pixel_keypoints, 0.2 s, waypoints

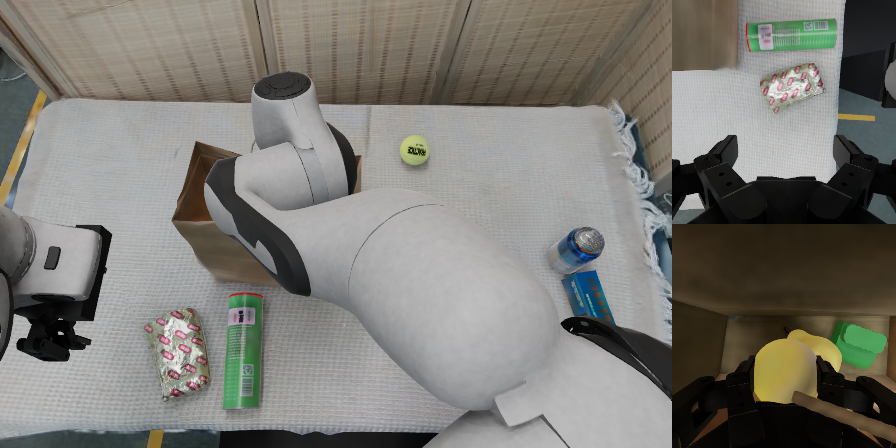R -67 19 819, -1 57 82, -100 -8 5, 48. L -311 102 577, -1 39 92, -1 92 -39, 85. Camera 906, 1 -39 -92

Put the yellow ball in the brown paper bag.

R458456526469517524454516521 L198578501246685499265558502
